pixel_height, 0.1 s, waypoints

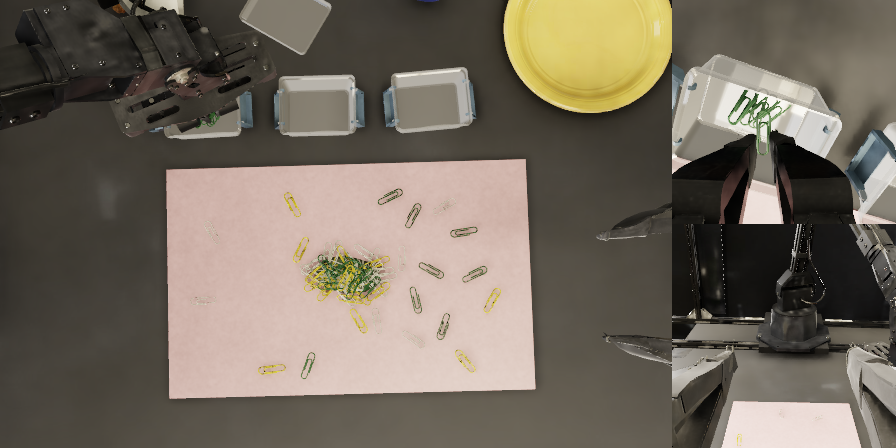R 179 539 -5, -100 -8 -2, -2 -2 100, 62. L -142 822 173, -2 100 -1, 92 2 39, 7. Camera 862, -2 100 7, 100 2 0

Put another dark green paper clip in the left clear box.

R623285324500500500500 L212106044500500499496
